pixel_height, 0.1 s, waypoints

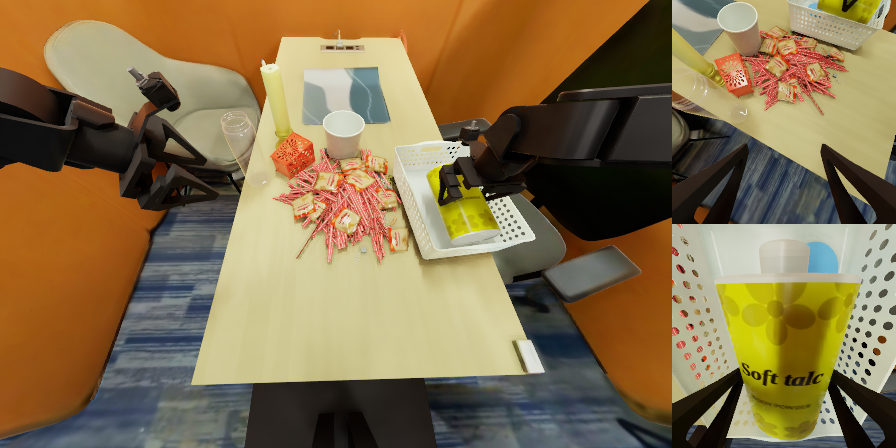R 273 357 275, -1 100 2, 99 1 11, 89. L -207 257 238, 54 79 30, 49 -1 -87, 81. Base. Camera 443, 1 86 51, 100 -1 0

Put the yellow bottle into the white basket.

R459204069496499498490 L204176187499501499501 B500500500
